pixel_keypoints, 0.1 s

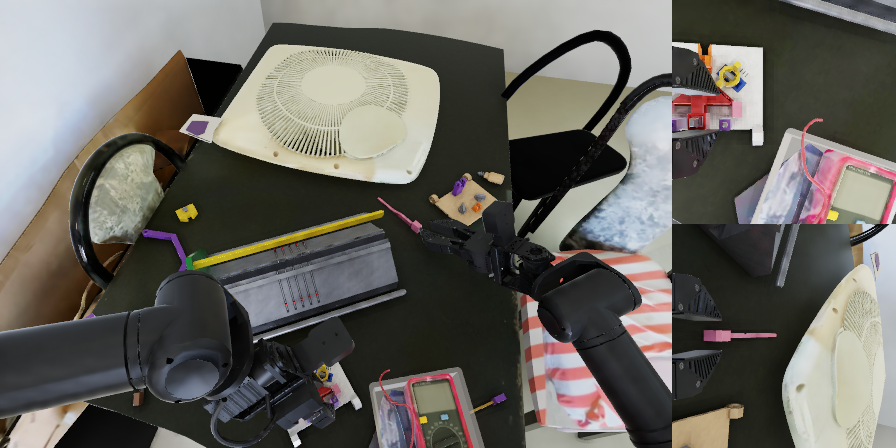R 214 14 861, -57 -24 79, 75 -55 37, 29. L -27 294 639, 24 47 85, 48 70 -52, 33. Camera 750, 0 -58 -82

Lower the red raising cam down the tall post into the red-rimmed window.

R638532500585519498601500501 L461749500494788494475731506
